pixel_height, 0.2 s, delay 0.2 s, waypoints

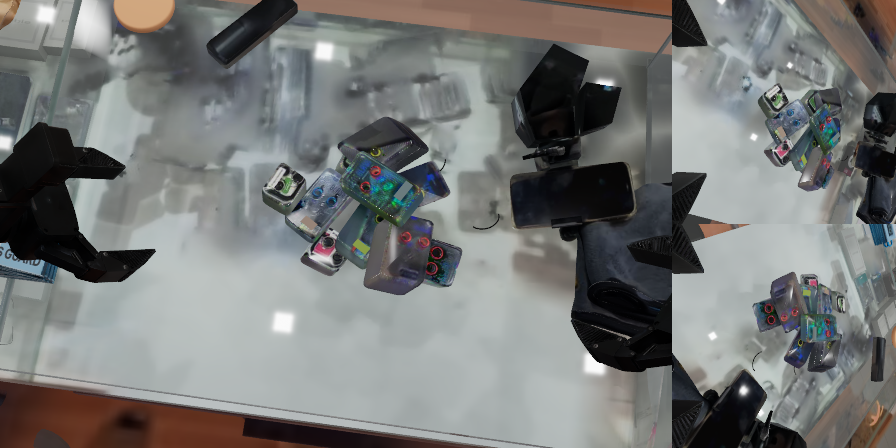R 284 907 233, -52 74 42, 64 0 77, 103. L -219 914 320, 62 74 26, 38 0 -92, 103. Camera 1061, 0 95 32, 100 0 0

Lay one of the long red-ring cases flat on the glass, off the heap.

R547261130493504513500 L144214147501500499500
